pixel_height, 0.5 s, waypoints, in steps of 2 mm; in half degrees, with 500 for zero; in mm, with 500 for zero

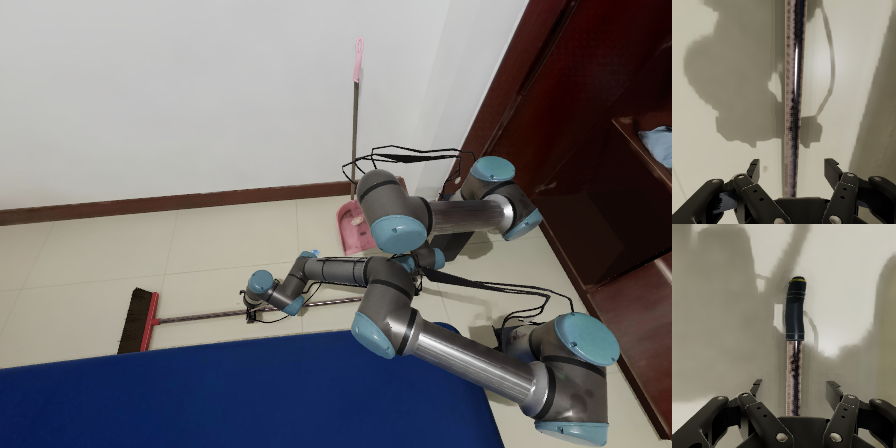R 211 1216 445, -3 100 4, 12 5 -99, 79. L -350 1207 379, -36 93 0, 12 4 -99, 80. Camera 1266, 0 84 54, 100 0 0

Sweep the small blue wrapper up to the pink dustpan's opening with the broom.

R385296010500500500469 L251311012500500500468
